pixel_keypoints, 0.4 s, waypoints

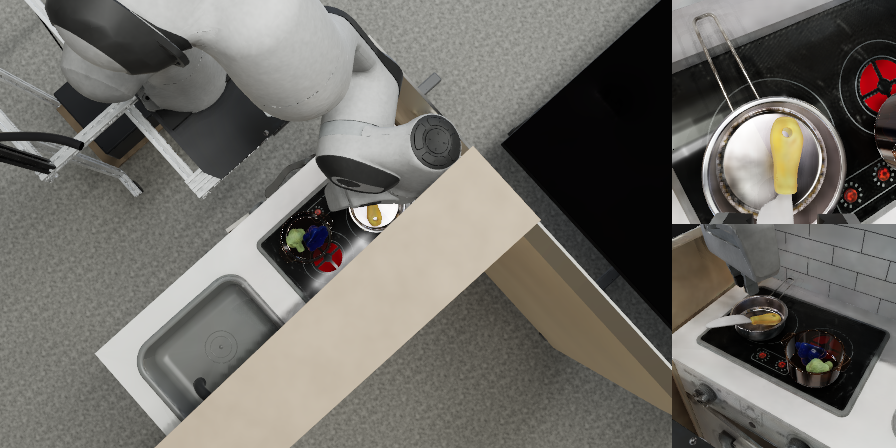R 73 -53 1127, -17 17 97, -94 25 -21, 26. Camera 1217, -1 -4 -100

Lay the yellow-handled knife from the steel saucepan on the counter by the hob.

R562436513557455512529466511
